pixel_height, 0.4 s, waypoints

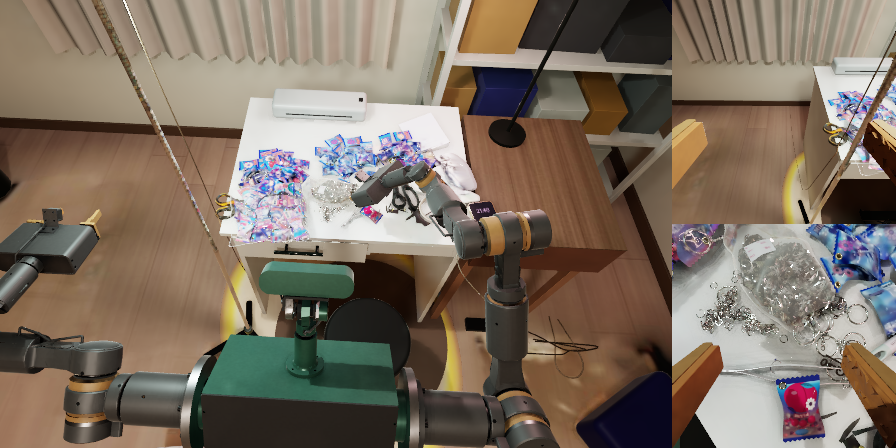R 85 982 717, -43 82 38, 66 0 76, 54. L -524 727 464, 5 36 93, 100 -1 -5, 72. Camera 1091, 1 85 52, 100 -2 0

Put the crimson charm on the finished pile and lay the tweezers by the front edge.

R380205073501487502499 L077215365
